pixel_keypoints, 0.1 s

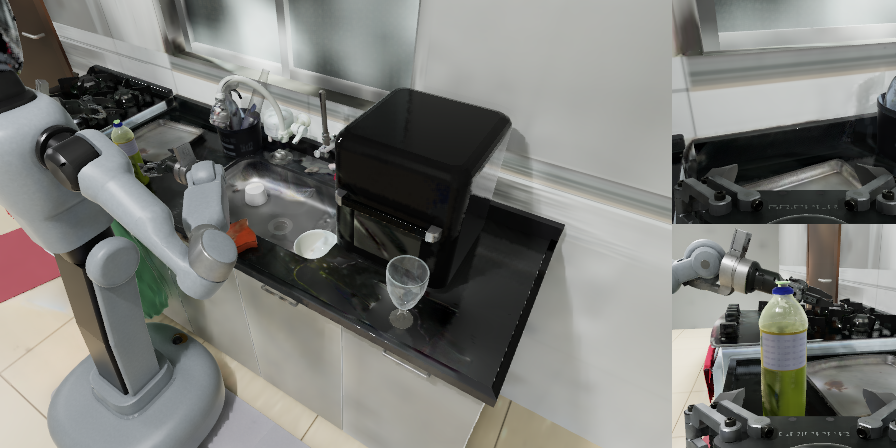R -564 -208 1328, -74 -30 60, 66 -51 55, 101. L -770 -421 1527, 72 -23 65, 66 51 -55, 102. Camera 989, -1 -74 -67

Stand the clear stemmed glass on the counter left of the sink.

R345418487307418489345393492
